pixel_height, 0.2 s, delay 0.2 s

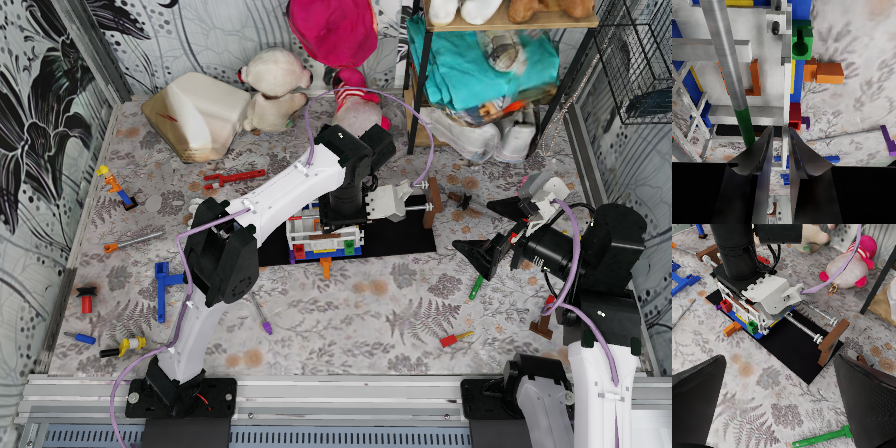R 197 673 371, -73 15 67, 68 0 74, 89. L -42 849 466, 1 100 1, 7 1 -100, 12. Camera 963, -3 87 49, 100 3 0

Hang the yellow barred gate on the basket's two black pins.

R495268238477515495501 L327224133497500503501
